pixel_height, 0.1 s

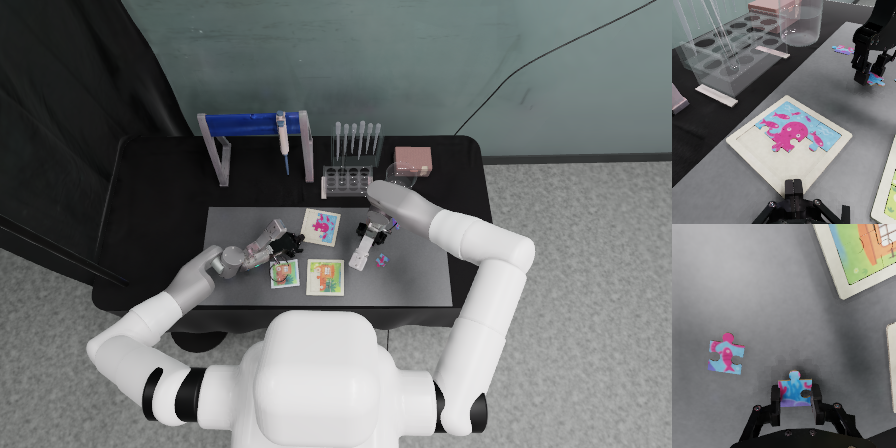R 107 1154 419, -7 100 0, -90 -6 43, 28. L -101 1169 428, 73 47 50, 56 0 -83, 0. Camera 1186, 1 93 38, 100 -1 0

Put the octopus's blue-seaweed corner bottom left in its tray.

R358236036506455503493 L301238017
